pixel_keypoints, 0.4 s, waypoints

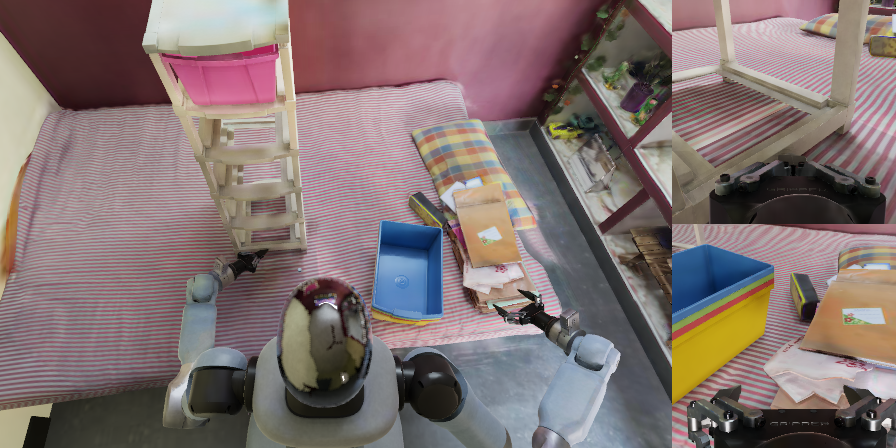R 549 236 1202, -40 -33 86, 88 -41 25, 103. L -265 102 1418, 58 -36 73, 76 56 -33, 0. Camera 1313, 2 -52 -86

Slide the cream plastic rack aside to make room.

L407545514432528514429523514
